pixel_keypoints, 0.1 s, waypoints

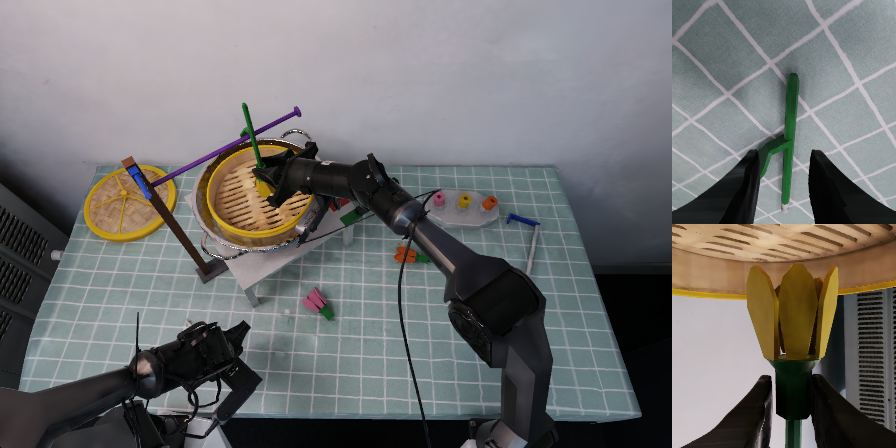R -133 -101 736, -85 -20 49, -44 77 -45, 19. L -218 254 761, -18 34 92, -65 67 -37, 26. Camera 849, 0 -50 -87

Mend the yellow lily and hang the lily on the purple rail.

R481435502430417496425428507 L380695499376714499396682501
